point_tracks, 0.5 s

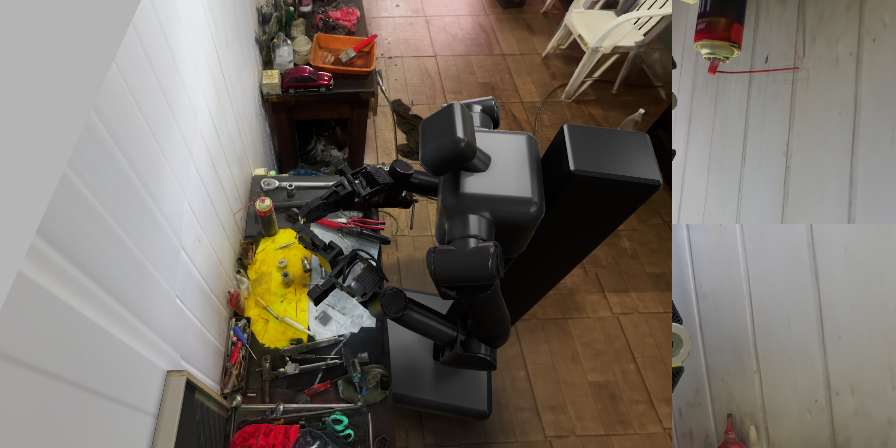R -94 -22 1216, -86 48 -17, 15 55 82, 23. L -110 22 1184, -72 -51 47, -14 -56 -82, 45. Camera 1276, 0 -54 -84
0: (338.9, 197.4, 1.237)
1: (302.6, 212.3, 1.199)
2: (305.6, 220.5, 1.234)
10: (327.5, 254.4, 1.127)
11: (295.5, 225.5, 1.158)
12: (300.4, 237.8, 1.211)

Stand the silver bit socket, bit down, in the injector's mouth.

0: (342.2, 186.3, 1.251)
1: (307.8, 203.8, 1.221)
2: (309.0, 207.5, 1.238)
10: (335.2, 261.2, 1.113)
11: (302.4, 231.8, 1.143)
12: (307.1, 244.0, 1.197)
